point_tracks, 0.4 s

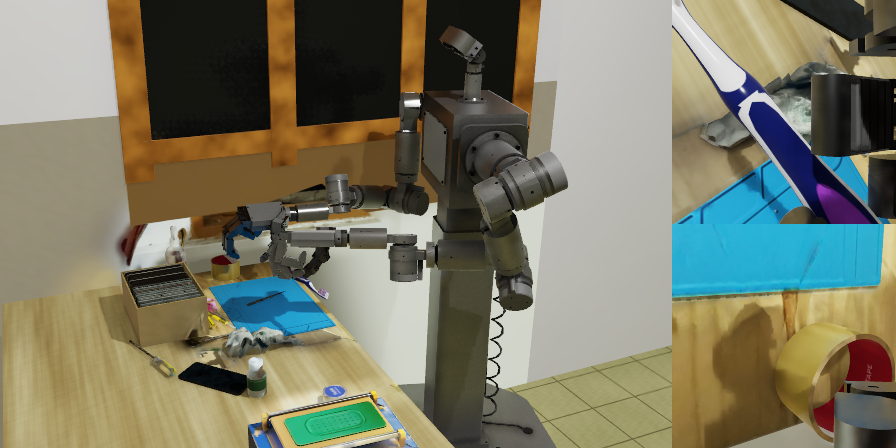R -240 83 2091, -19 95 24, 96 23 -16, 56, tips -59 -59 141, -73 -123 140, -49 -141 138, -6 -90 63. L -105 131 1809, -10 95 30, -92 3 -39, 5, tips -56 92 119, -58 118 115, -22 97 89, -11 105 33. Camera 889, 0 -94 -34
0: (257.3, 212.8, 2.062)
1: (237.4, 250.6, 2.097)
2: (262.9, 257.1, 2.085)
3: (-0.059, -0.059, 0.141)
4: (-0.073, -0.123, 0.140)
5: (-0.049, -0.141, 0.138)
6: (-0.006, -0.090, 0.063)
10: (296.7, 231.4, 1.773)
11: (287.4, 278.6, 1.804)
12: (297.3, 278.1, 1.814)
13: (-0.056, 0.092, 0.119)
14: (-0.058, 0.118, 0.115)
15: (-0.022, 0.097, 0.089)
16: (-0.011, 0.105, 0.033)

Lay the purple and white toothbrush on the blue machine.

0: (258.3, 213.8, 2.056)
1: (238.4, 251.9, 2.091)
2: (265.0, 258.2, 2.079)
3: (-0.059, -0.060, 0.141)
4: (-0.073, -0.122, 0.140)
6: (-0.006, -0.090, 0.064)
10: (297.7, 232.6, 1.748)
11: (289.5, 280.5, 1.779)
12: (297.2, 279.9, 1.788)
13: (-0.057, 0.091, 0.119)
14: (-0.058, 0.118, 0.116)
16: (-0.011, 0.105, 0.032)
